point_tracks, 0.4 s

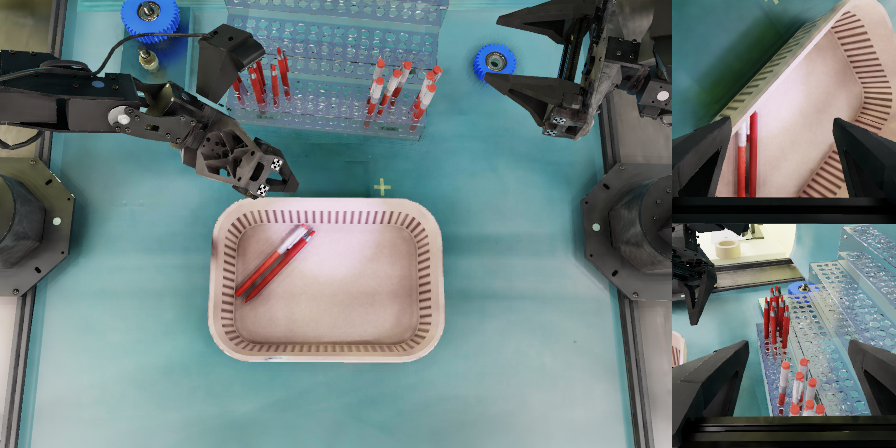R 177 -185 580, -96 -24 16, 27 -94 21, 63. L -74 -61 662, 62 25 75, 63 42 -66, 62. Camera 793, 2 -21 -98
0: (619.3, 72.5, 0.562)
1: (494.0, 84.5, 0.572)
2: (510.4, 16.5, 0.589)
10: (194.8, 137.3, 0.572)
11: (294.4, 186.0, 0.635)
12: (256.8, 162.0, 0.689)

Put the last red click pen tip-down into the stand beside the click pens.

0: (619.2, 72.5, 0.562)
1: (494.1, 84.9, 0.572)
2: (510.4, 16.3, 0.589)
10: (271.4, 174.7, 0.558)
11: (317.1, 233.5, 0.660)
12: (269.8, 190.8, 0.684)
